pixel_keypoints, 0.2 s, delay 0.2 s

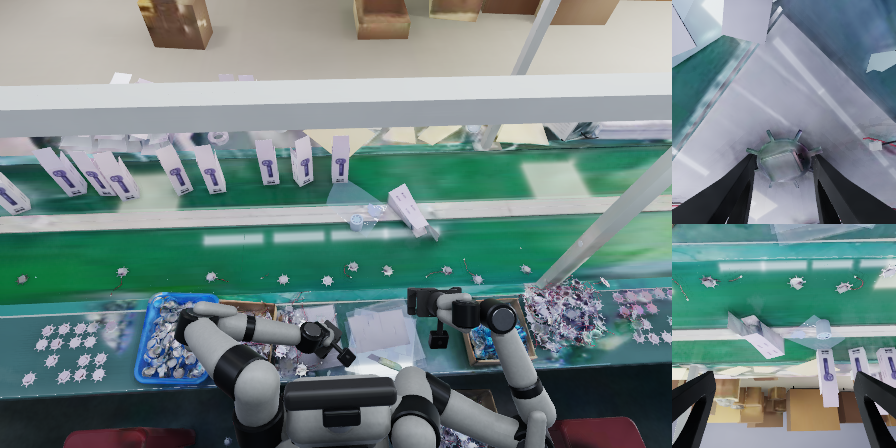R 243 191 1007, -5 -1 100, -100 0 -5, 89. L -38 396 1221, -3 57 82, -64 62 -45, 36. Camera 1246, 2 -56 -83

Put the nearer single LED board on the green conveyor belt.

L483621512479651513488635509
